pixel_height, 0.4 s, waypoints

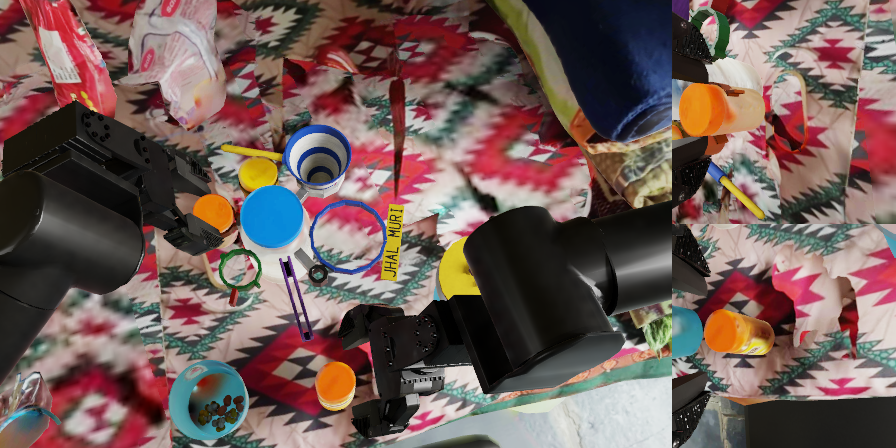R 17 756 83, -40 92 -6, 14 0 -99, 68. L -161 718 284, 39 92 10, -26 1 97, 48. Camera 865, 0 94 35, 100 0 0

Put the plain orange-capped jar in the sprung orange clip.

R350378109500500500500 L212214145500500500456
